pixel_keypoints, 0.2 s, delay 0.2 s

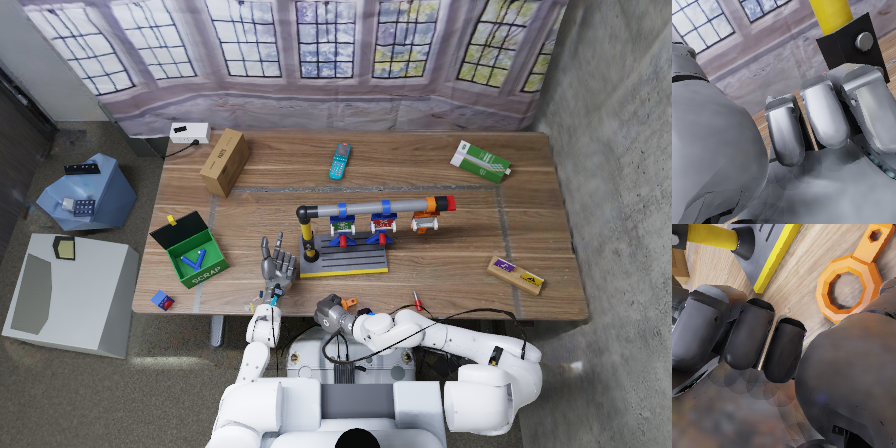R 1 260 1348, 18 -24 95, 97 23 -12, 83, tips -66 -111 239, -66 -211 239, -21 -141 139, -5 -146 136, 10 -155 126. L -181 44 1314, 14 -97 -20, 37 -13 92, 81, tips -57 118 230, -58 213 230, -19 148 133, 3 148 132, 18 157 122. Camera 1387, -2 -43 -90

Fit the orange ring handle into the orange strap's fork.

R493652508483619507517632507t500499500i500501500 L436578500449518503431526497t500500500i500500500
